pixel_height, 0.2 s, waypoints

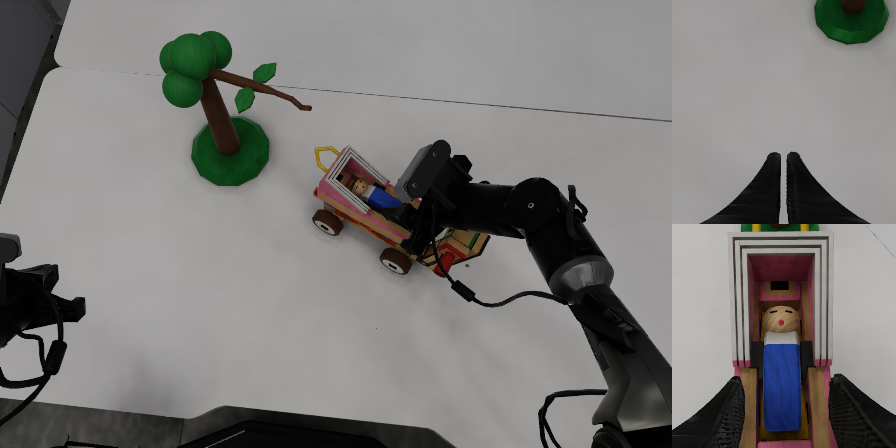R 85 684 289, -60 71 38, 53 0 85, 41. L -335 613 164, 2 79 61, 99 6 -10, 1. Camera 870, 0 94 35, 100 0 0

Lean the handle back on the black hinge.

R421190234507501500512 L065248244510524519499
